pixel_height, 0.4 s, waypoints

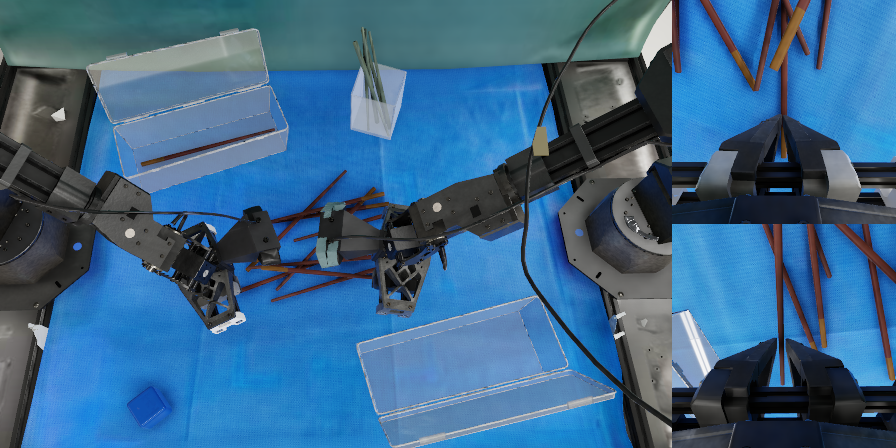R 80 751 256, -16 99 2, 9 -1 100, 4. L -153 778 245, 22 97 8, 37 -1 -93, 0. Camera 798, 1 91 42, 100 -1 0

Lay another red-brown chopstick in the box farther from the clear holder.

R383275058500500502496 L229291015500501502500
